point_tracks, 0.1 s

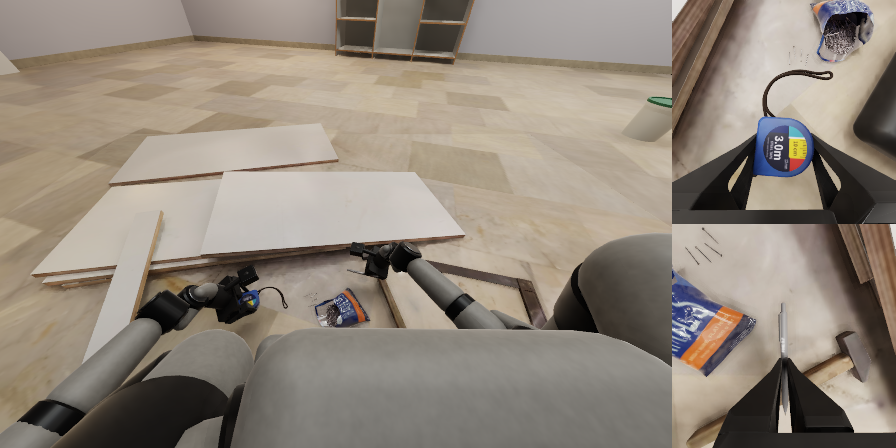R 114 173 775, -36 57 74, 29 -68 67, 7. L -254 228 634, 41 41 81, 53 62 -58, 60. Base. Camera 738, 2 -69 -72
0: (385.4, 257.0, 0.686)
1: (367.0, 275.6, 0.765)
2: (368.4, 269.3, 0.784)
10: (213.6, 295.9, 0.536)
11: (253.4, 313.5, 0.611)
12: (245.3, 290.9, 0.657)
base: (0.000, 0.000, 0.000)

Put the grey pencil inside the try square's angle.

0: (401.6, 253.5, 0.685)
1: (381.7, 271.6, 0.768)
2: (382.6, 266.0, 0.783)
10: (213.6, 296.0, 0.536)
11: (251.2, 307.4, 0.622)
12: (247.3, 296.4, 0.645)
